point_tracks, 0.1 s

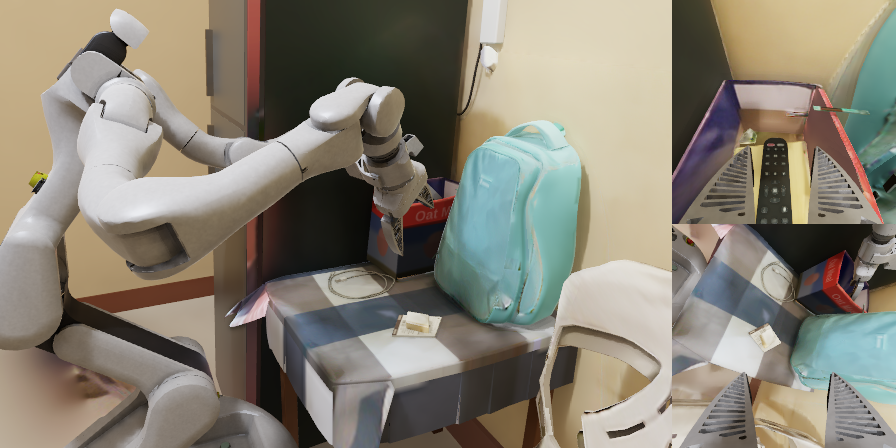R 149 5 1000, 32 51 80, 55 -78 28, 104. L 288 -78 1571, 67 51 54, 47 29 -84, 80. Camera 678, 0 -94 -34
0: (399.4, 191.8, 0.904)
1: (396.5, 252.5, 0.982)
2: (429.4, 201.9, 1.017)
10: (407.8, 176.1, 1.506)
11: (441.7, 202.5, 1.529)
12: (421.2, 194.3, 1.613)

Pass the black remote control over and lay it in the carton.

0: (399.4, 191.8, 0.904)
1: (396.3, 252.6, 0.982)
2: (429.6, 201.7, 1.017)
10: (401.7, 170.5, 1.492)
11: (438.3, 194.4, 1.513)
12: (417.7, 186.6, 1.599)
